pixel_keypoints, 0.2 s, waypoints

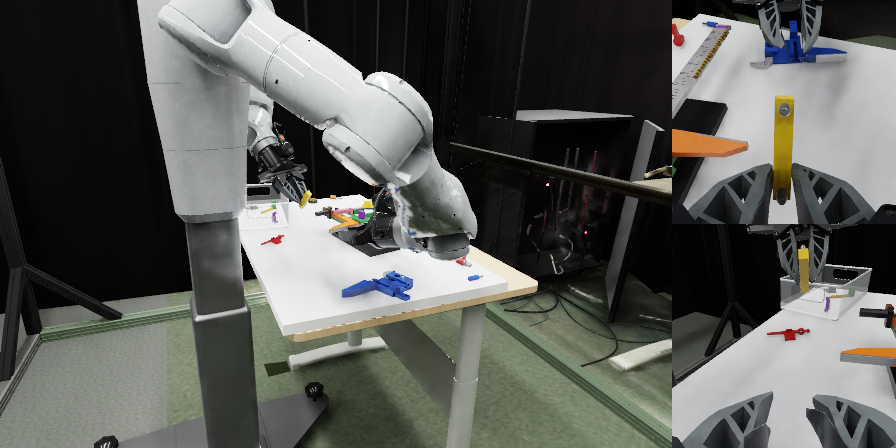R 26 23 965, -69 3 72, 70 -23 68, 25. L -88 -57 1083, 54 79 -30, -73 27 -63, 9. Camera 422, 0 -95 -32

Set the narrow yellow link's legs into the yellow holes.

R553516499506520502517514497 L449434474476479458482476454
